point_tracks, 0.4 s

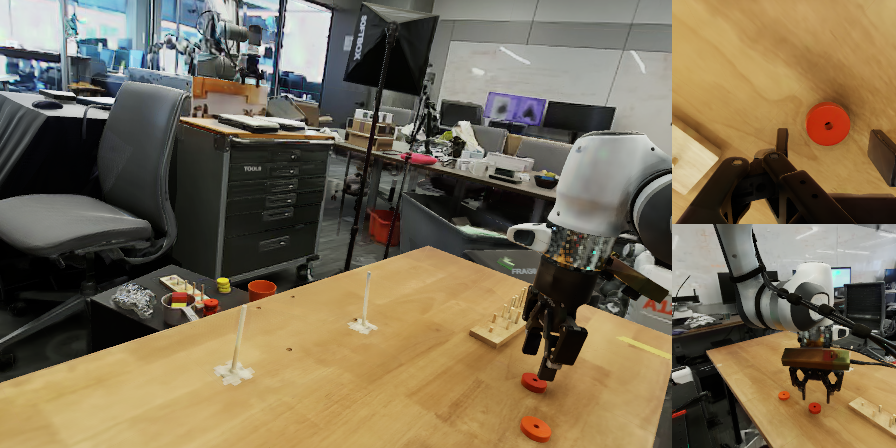R 305 209 656, -14 95 29, -6 28 -96, 58. Camera 385, 14 -95 -29
0: (561.0, 290.3, 0.621)
1: (528.5, 347.5, 0.693)
2: (548.2, 377.9, 0.619)

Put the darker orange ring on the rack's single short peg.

0: (561.3, 294.1, 0.619)
1: (529.1, 351.2, 0.691)
2: (548.9, 382.1, 0.616)
